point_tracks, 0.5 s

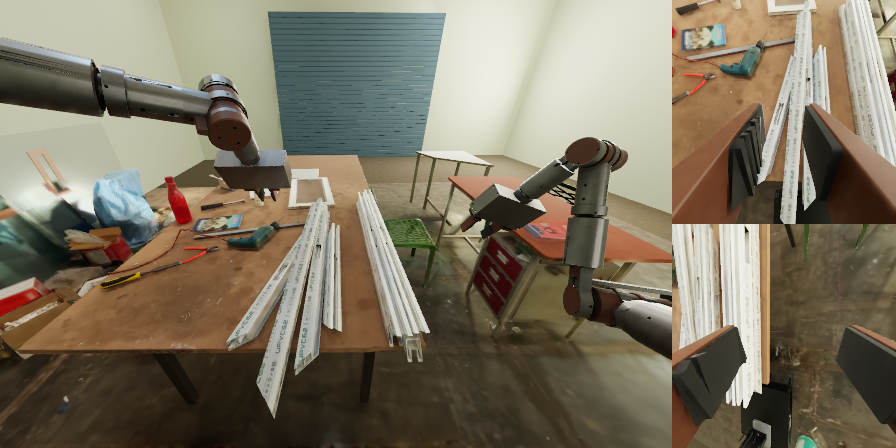R 412 17 676, -32 57 76, 94 28 18, 64. L -180 -78 607, -1 42 91, 100 -1 1, 25. Base. Camera 607, 0 -87 -50
0: (511.9, 203.8, 0.585)
1: (463.5, 225.8, 0.668)
2: (487.0, 233.6, 0.684)
10: (253.8, 165.4, 0.498)
11: (276.8, 194.7, 0.607)
12: (259.9, 194.9, 0.606)
base: (0.000, 0.000, 0.000)

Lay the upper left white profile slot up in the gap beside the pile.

0: (511.8, 203.9, 0.585)
1: (463.8, 225.9, 0.669)
2: (486.7, 233.6, 0.683)
10: (253.8, 165.5, 0.498)
11: (276.7, 194.7, 0.607)
12: (259.9, 194.9, 0.606)
base: (0.021, -0.013, 0.000)
